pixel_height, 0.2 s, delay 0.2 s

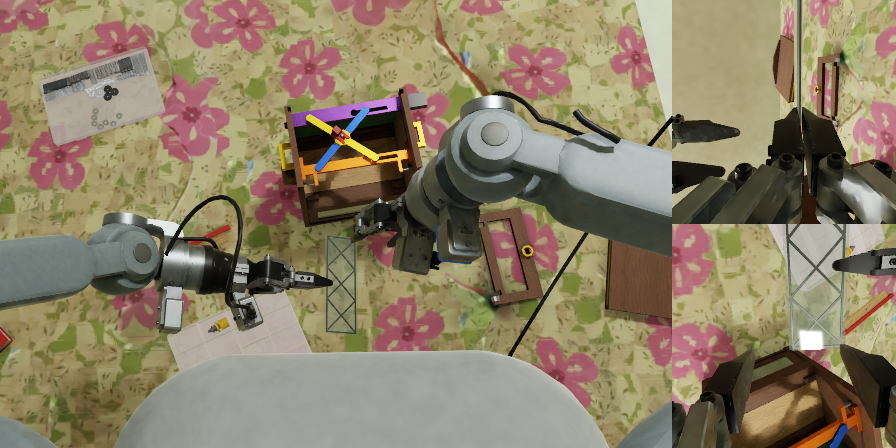R 53 892 210, -38 92 -8, -93 -37 4, 58. L -14 933 155, 92 38 -4, -39 92 -6, 3. Camera 1200, 0 97 26, 100 0 0

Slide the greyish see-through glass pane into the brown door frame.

R404239290503497494478 L321286271510496499497
